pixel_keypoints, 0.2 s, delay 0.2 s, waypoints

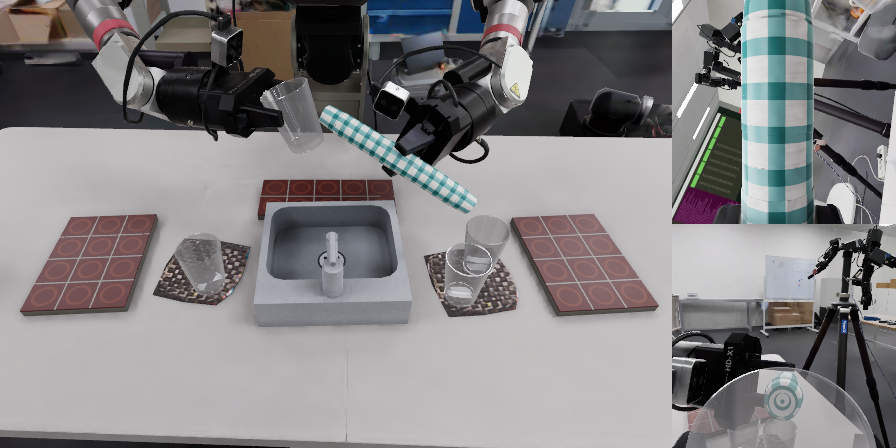R -67 -162 620, 92 17 -36, -38 64 -67, 66. L 87 -89 601, -68 48 -55, -30 51 81, 32. Camera 600, 0 -72 -69

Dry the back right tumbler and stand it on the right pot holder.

R381313498454292456439314499 L614377520563428502571419544
